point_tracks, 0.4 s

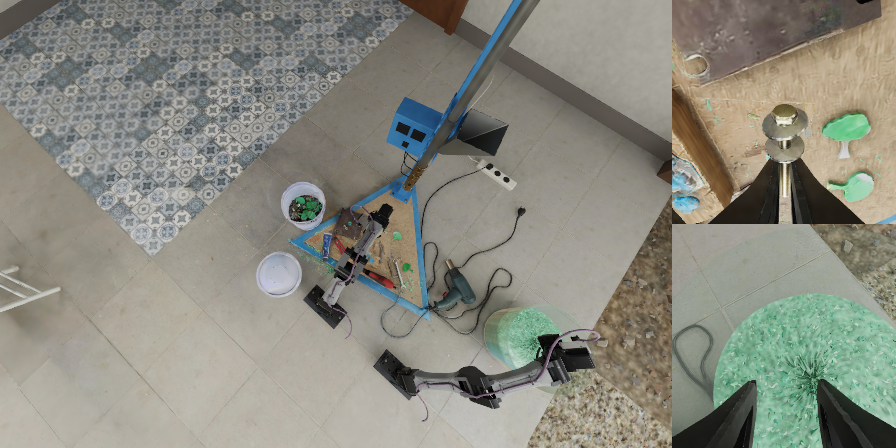R 857 463 1010, 64 0 77, 30 92 -25, 36. L 185 45 1311, 2 23 97, 65 -74 16, 6. Camera 1362, 0 -26 -97
0: (554.0, 353.6, 0.918)
1: (550.0, 334.4, 1.017)
2: (557.3, 349.0, 1.003)
10: (375.3, 227.6, 1.194)
11: (373.9, 230.9, 1.313)
12: (370.7, 234.7, 1.308)

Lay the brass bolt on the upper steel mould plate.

0: (554.1, 353.6, 0.918)
1: (550.0, 334.3, 1.017)
2: (557.3, 349.1, 1.003)
10: (366.4, 218.1, 1.208)
11: (365.2, 222.9, 1.326)
12: (362.7, 225.9, 1.322)
